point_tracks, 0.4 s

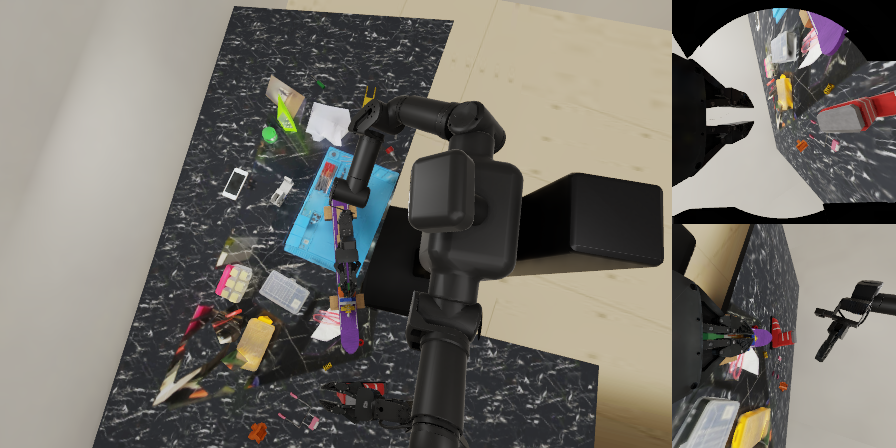R 38 232 1109, 6 100 7, -100 7 -2, 8. L -29 481 926, -86 7 50, -16 90 -40, 28. Camera 1259, 0 -19 -98
0: (345.1, 257.6, 1.100)
1: (351.5, 292.6, 1.109)
2: (343.2, 293.2, 1.109)
10: (364.1, 403.5, 0.866)
11: (324.1, 404.4, 0.917)
12: (327.0, 385.6, 0.936)

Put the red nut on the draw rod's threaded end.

0: (345.1, 257.6, 1.101)
1: (350.3, 292.6, 1.109)
2: (344.3, 293.0, 1.109)
10: (387.4, 395.6, 0.864)
11: (347.7, 387.0, 0.931)
12: (353.2, 369.7, 0.946)
